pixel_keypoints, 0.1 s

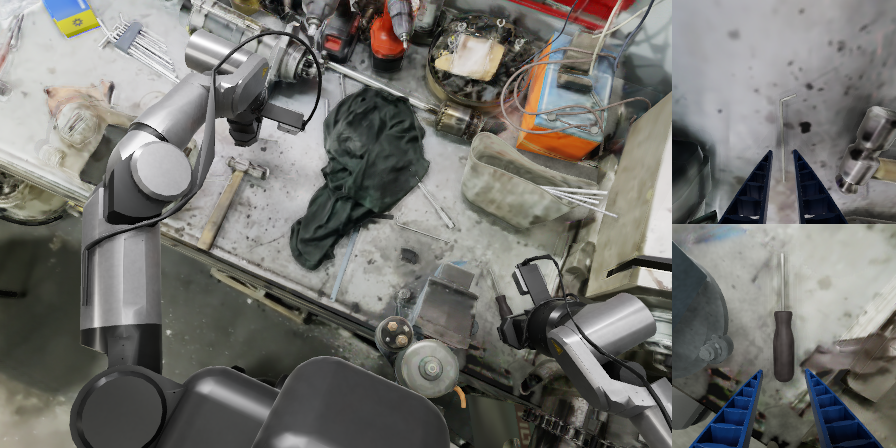R 338 192 932, -4 14 99, 96 -25 8, 42. L -178 -192 1068, 0 22 97, -16 96 -22, 20. Camera 996, 0 -27 -96

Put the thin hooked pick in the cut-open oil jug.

R709659500666660500694647500 L408330504416378504420356503
